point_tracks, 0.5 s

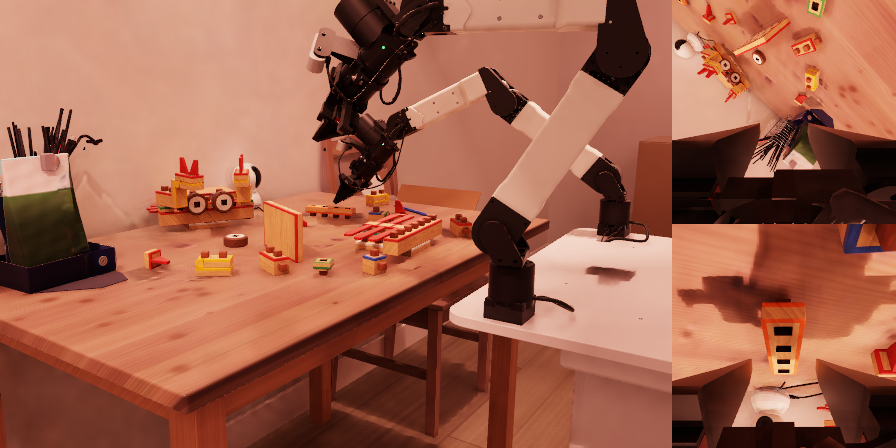R 15 -66 1648, -60 70 39, -36 19 -91, 53. L -21 -153 1011, -55 51 65, -12 73 -67, 47. Camera 334, 0 -98 -21
0: (371.1, 163.0, 1.602)
1: (346.9, 195.8, 1.682)
2: (336.7, 200.3, 1.615)
10: (367.4, 74.4, 0.933)
11: (319.3, 139.6, 0.989)
12: (325.2, 112.5, 1.034)

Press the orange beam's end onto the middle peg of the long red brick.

0: (363.1, 172.8, 1.615)
1: (339.5, 204.9, 1.695)
2: (329.0, 209.8, 1.628)
10: (367.6, 74.5, 0.933)
11: (319.5, 139.8, 0.989)
12: (325.4, 112.5, 1.034)
